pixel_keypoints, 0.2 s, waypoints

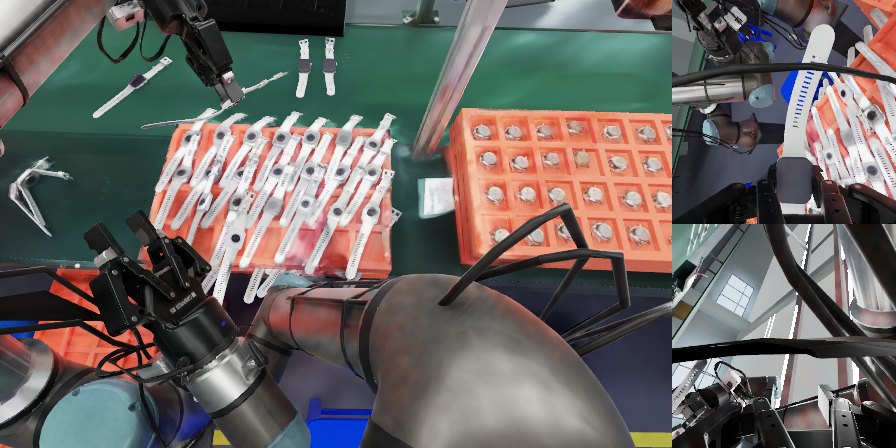R -230 5 367, -54 -83 -12, -20 26 -94, 48. L -163 -200 540, 48 81 34, -48 -8 87, 36. Camera 710, -1 -39 -92

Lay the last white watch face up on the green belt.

R352642503311495507257523496 L380182648411289642417287710
